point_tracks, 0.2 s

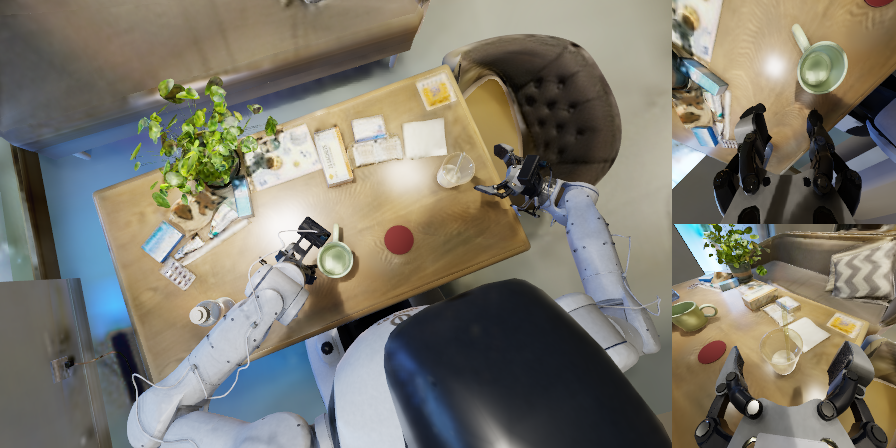R 390 -155 995, -87 -44 20, 47 -87 14, 120. L -85 91 935, 10 -16 98, 81 58 1, 53. Camera 1136, 0 -11 -99
0: (527.5, 184.6, 0.971)
1: (472.1, 188.3, 0.985)
2: (494.1, 143.3, 1.005)
10: (291.2, 274.6, 0.817)
11: (313.7, 268.9, 0.935)
12: (289.9, 251.9, 0.934)

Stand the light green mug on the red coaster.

0: (528.1, 186.8, 0.989)
1: (473.8, 192.2, 1.003)
2: (493.9, 146.9, 1.021)
10: (303.3, 274.9, 0.832)
11: (322.2, 272.9, 0.951)
12: (300.4, 254.7, 0.951)
